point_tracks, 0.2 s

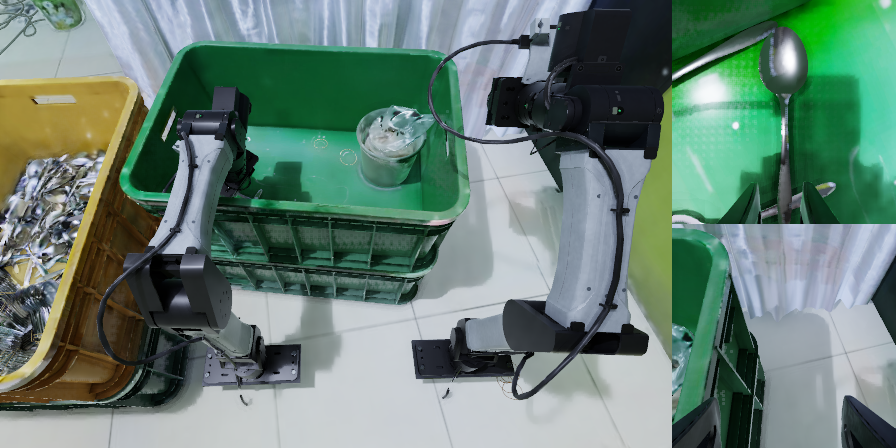R 282 -201 584, 5 -38 92, 100 3 -4, 59. L -221 -86 769, -23 22 95, 48 -82 31, 21. Camera 941, -2 -48 -87
0: (546.4, 105.9, 0.473)
1: (485.6, 99.4, 0.586)
2: (535.5, 100.2, 0.582)
10: (229.6, 162.3, 0.656)
11: (237.8, 176.1, 0.776)
12: (226.8, 191.4, 0.763)

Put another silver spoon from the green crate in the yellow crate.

0: (546.4, 105.8, 0.473)
1: (485.2, 99.3, 0.585)
2: (535.7, 100.1, 0.582)
10: (232.1, 161.7, 0.666)
11: (240.2, 174.0, 0.786)
12: (228.5, 189.3, 0.774)
